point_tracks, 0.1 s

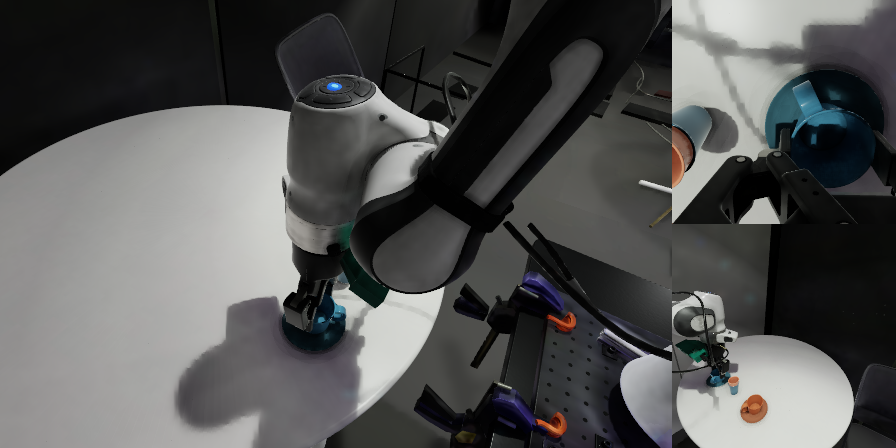R -30 128 584, -9 72 69, -45 58 -67, 59. Camera 537, 9 -72 -69
0: (320.7, 255.9, 0.502)
1: (328.1, 290.9, 0.611)
2: (302.4, 329.7, 0.558)

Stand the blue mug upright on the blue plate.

0: (320.9, 255.8, 0.502)
1: (323.3, 298.5, 0.600)
2: (308.4, 321.1, 0.569)
